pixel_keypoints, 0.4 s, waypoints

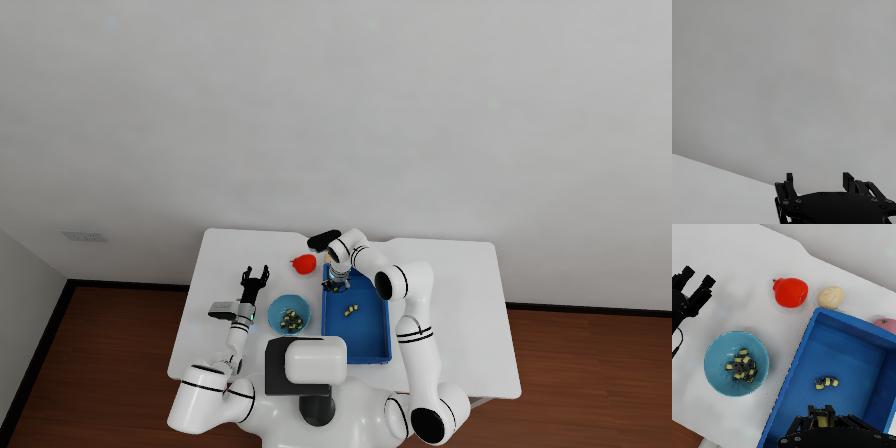R -3 200 1245, -8 45 89, 91 -33 25, 15. L -275 160 1391, 15 -80 58, 93 -9 -36, 62. Camera 1417, 1 -54 -84

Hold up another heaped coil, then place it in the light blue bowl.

R499569483494592485499588482
